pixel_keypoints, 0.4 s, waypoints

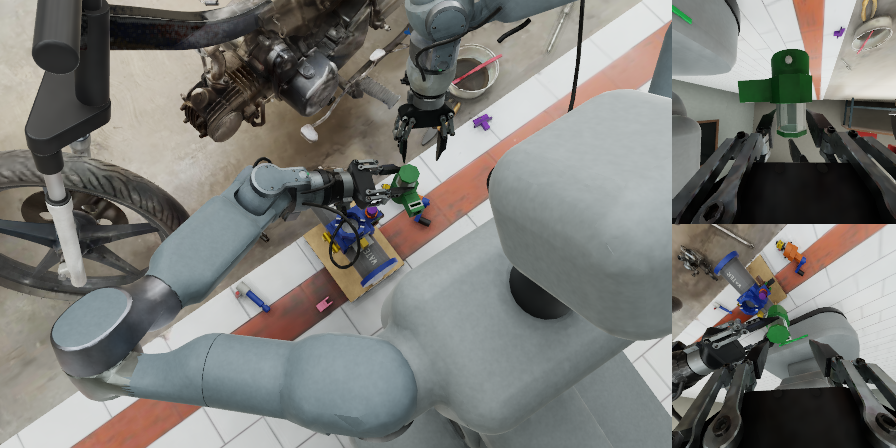R 156 -123 986, 3 65 76, 100 -8 2, 60. L 136 -86 1039, 90 -12 42, -27 -90 34, 38. Camera 1376, 0 -25 -97

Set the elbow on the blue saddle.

R590321500564403500604398500 L522433520579421497580437515
